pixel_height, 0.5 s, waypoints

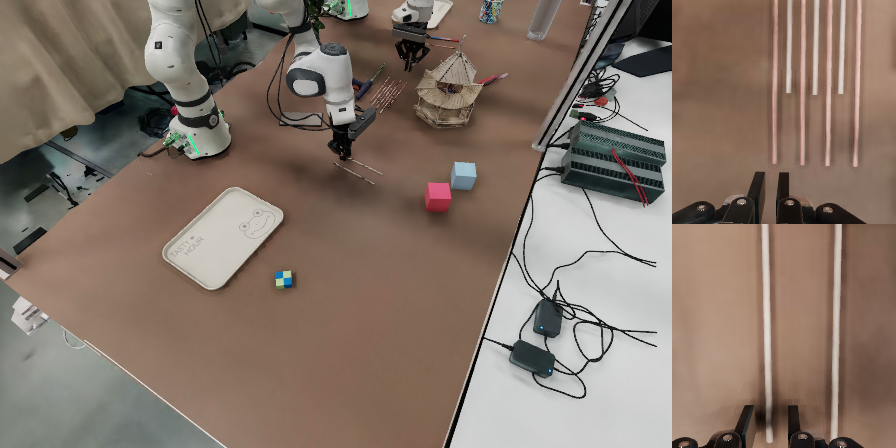R 13 843 891, 9 99 -6, -58 0 -82, 26. L 265 793 1313, -5 99 -9, -88 0 47, 13. Camera 858, -2 81 58, 100 2 0

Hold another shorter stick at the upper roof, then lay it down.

R345154016500500500474 L409066071500500499513
